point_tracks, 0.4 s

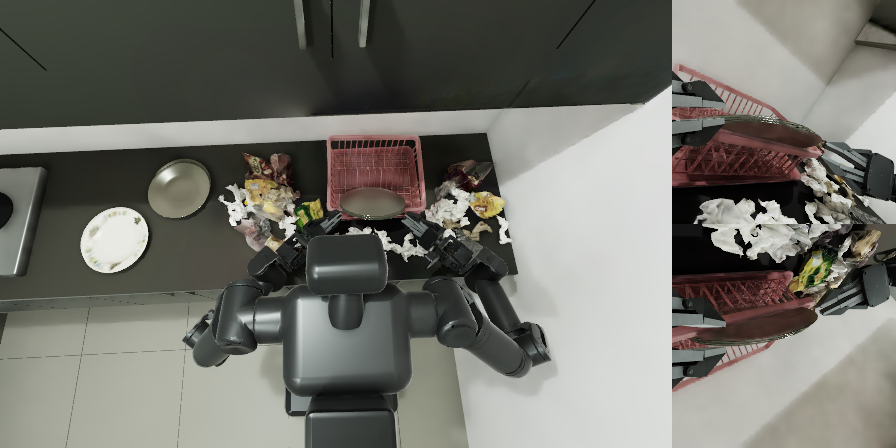R 249 -19 1150, -71 -62 33, 29 -69 -67, 22. L 2 -29 1150, 71 -63 31, 31 68 66, 12. Camera 1238, 0 -30 -95
0: (436.8, 240.8, 1.111)
1: (405.7, 222.8, 1.164)
2: (411.1, 214.3, 1.136)
10: (310.6, 238.0, 1.113)
11: (337.9, 218.8, 1.160)
12: (335.0, 212.4, 1.139)

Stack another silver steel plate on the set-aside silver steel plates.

0: (430.8, 237.4, 1.119)
1: (400.3, 219.7, 1.172)
2: (405.4, 211.2, 1.144)
10: (314.3, 234.3, 1.119)
11: (341.3, 215.4, 1.167)
12: (338.4, 208.9, 1.146)
